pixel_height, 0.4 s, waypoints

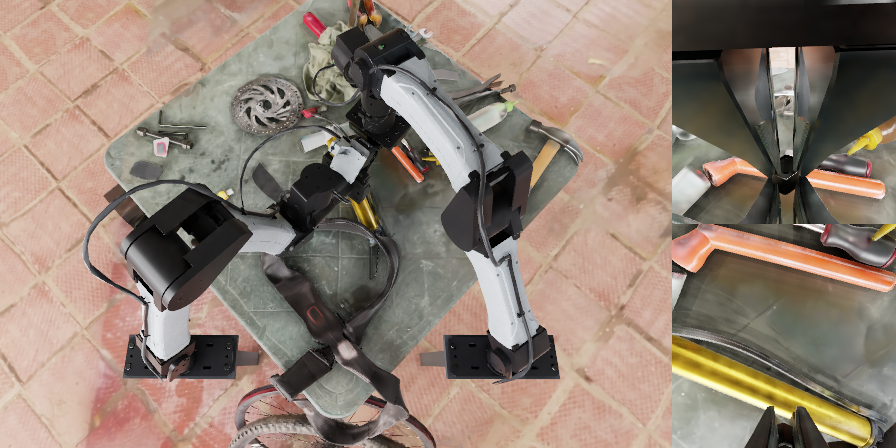R 77 699 405, 7 100 5, 75 -2 -66, 10. L 64 716 391, 64 19 74, 75 0 -66, 10. Camera 828, 0 95 32, 100 0 0

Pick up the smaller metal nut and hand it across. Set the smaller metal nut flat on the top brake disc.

R378142130500501502513 L369154114501500499490
